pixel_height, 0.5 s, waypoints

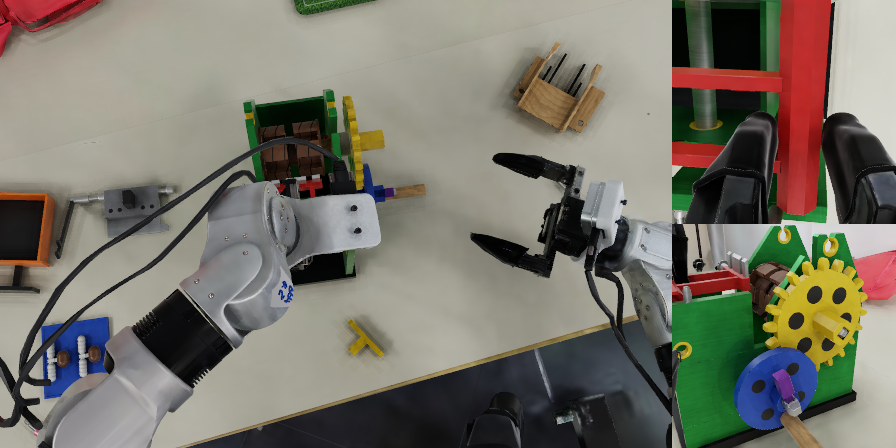R 156 673 198, -95 -11 31, 31 1 95, 81. L -34 683 156, 18 97 14, 13 11 -98, 15. Camera 835, 0 97 25, 100 0 0

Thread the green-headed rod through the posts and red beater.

R492201162500500500501 L302248140499500499485
